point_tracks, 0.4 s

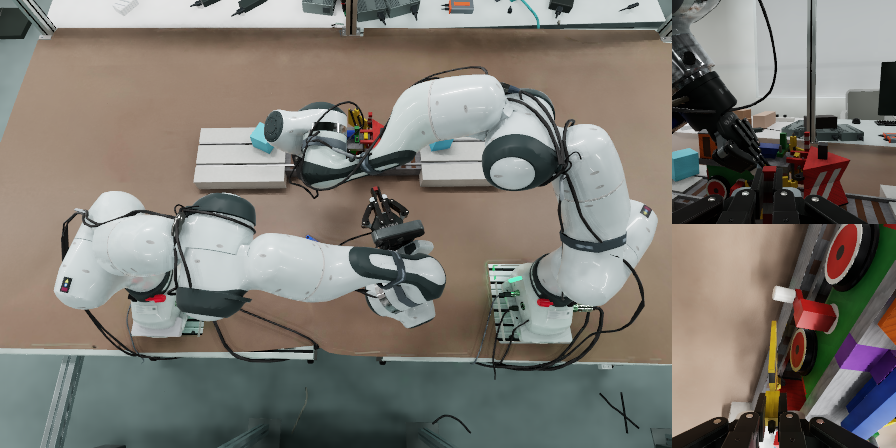R 48 -190 1159, 53 6 84, -28 -93 24, 12. L 106 -81 1053, -26 -89 38, 97 -24 9, 11. Camera 1157, -2 -36 -93
0: (330.0, 149.9, 1.058)
1: (354.0, 163.9, 1.155)
2: (350.8, 154.0, 1.163)
10: (390.1, 234.2, 1.008)
11: (381.6, 192.0, 1.055)
12: (370.5, 194.8, 1.052)

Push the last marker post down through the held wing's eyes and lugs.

0: (333.4, 145.1, 1.056)
1: (355.3, 160.9, 1.155)
2: (353.4, 154.9, 1.161)
10: (390.1, 234.1, 1.008)
11: (379.6, 192.4, 1.054)
12: (372.4, 194.2, 1.052)
